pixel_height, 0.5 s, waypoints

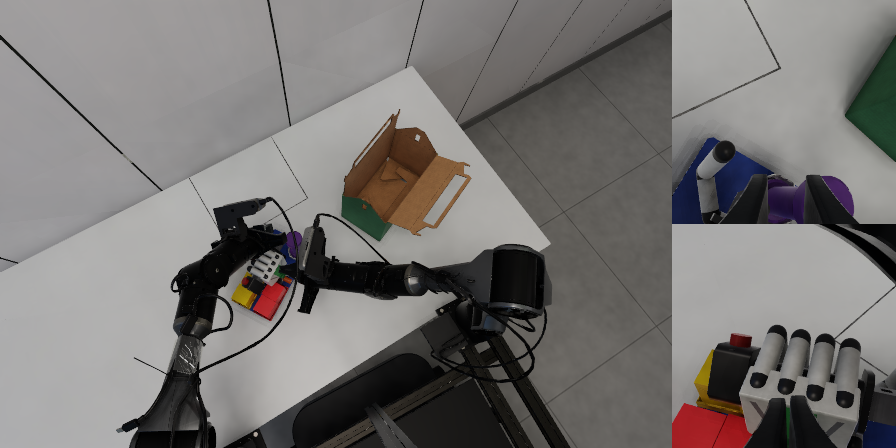R -111 869 182, -88 45 18, 20 0 98, 0. L -155 838 264, 30 75 60, 93 -37 0, 15. Camera 1038, 0 95 31, 100 0 0

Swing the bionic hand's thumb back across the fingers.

R285271169500500500500 L266222178495538528495
